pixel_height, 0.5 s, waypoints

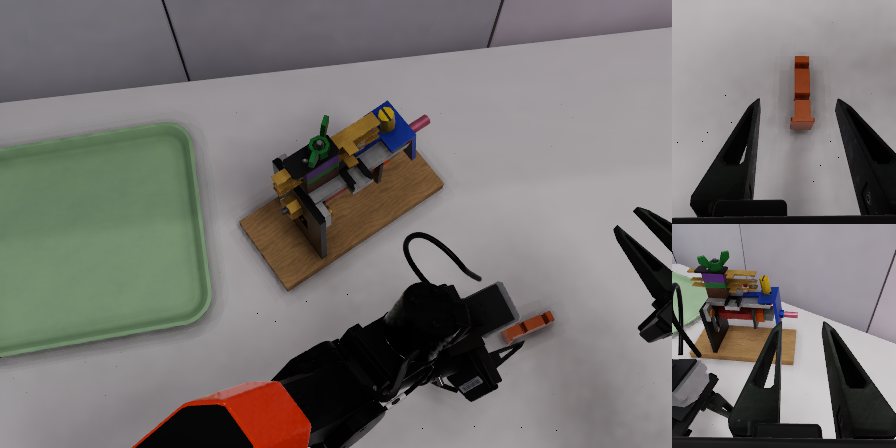R 260 649 243, -65 0 76, 76 0 65, 24. L 181 858 208, 79 49 36, 41 2 -91, 45. Camera 912, 0 93 36, 100 0 0

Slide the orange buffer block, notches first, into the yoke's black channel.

R629233254499497500501 L509331046499502502501
